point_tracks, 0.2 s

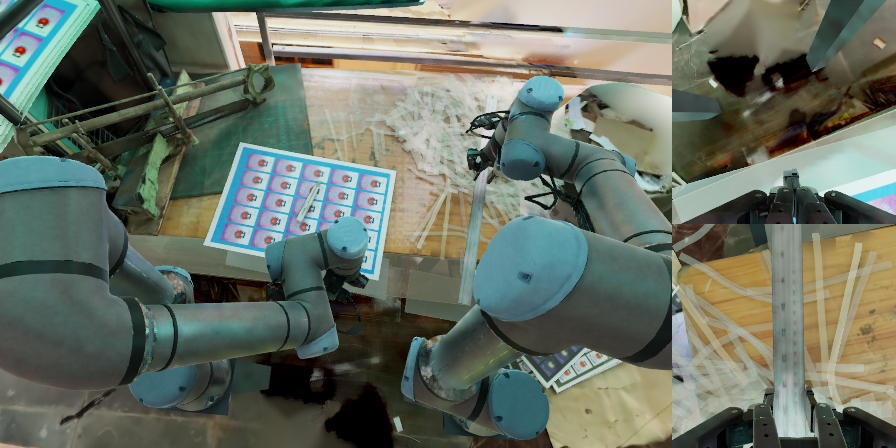R 389 -126 987, 0 39 92, -96 -26 11, 30. L 18 142 964, -1 39 92, -87 -46 18, 0. Camera 965, 1 -38 -92
0: (501.6, 150.5, 0.876)
1: (492.5, 178.7, 0.984)
2: (473.4, 174.0, 0.989)
10: (344.3, 265.7, 0.853)
11: (339.5, 277.1, 0.966)
12: (346.2, 280.8, 0.962)

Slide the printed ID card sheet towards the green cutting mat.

0: (501.5, 150.6, 0.876)
1: (486.6, 177.4, 0.986)
2: (479.0, 175.5, 0.988)
10: (355.9, 268.3, 0.846)
11: (349.5, 279.6, 0.958)
12: (356.6, 283.0, 0.955)
